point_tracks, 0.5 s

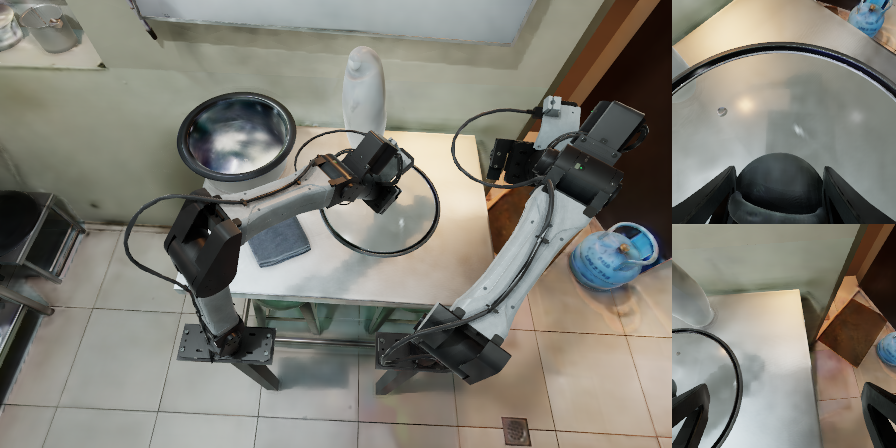R 331 -117 663, 9 -33 94, 99 12 -5, 98. L 112 -79 850, 47 -1 88, 65 68 -33, 55. Camera 877, 2 -49 -87
0: (553.5, 171.4, 0.550)
1: (488.7, 154.1, 0.666)
2: (556.2, 161.8, 0.660)
10: (363.9, 185.1, 0.744)
11: (396.7, 200.2, 0.838)
12: (373.7, 178.8, 0.863)

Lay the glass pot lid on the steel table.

10: (409.8, 202.2, 0.838)
11: (434.0, 212.9, 0.929)
12: (425.8, 203.0, 0.943)
